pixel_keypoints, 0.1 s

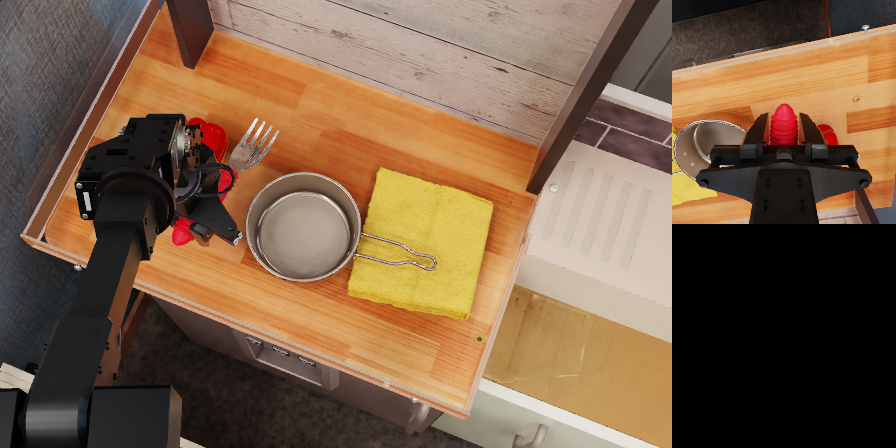R -121 -3 742, 0 31 95, -84 -52 17, 25. Camera 765, 0 -32 -95

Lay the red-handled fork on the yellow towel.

R332413495368499500349481494
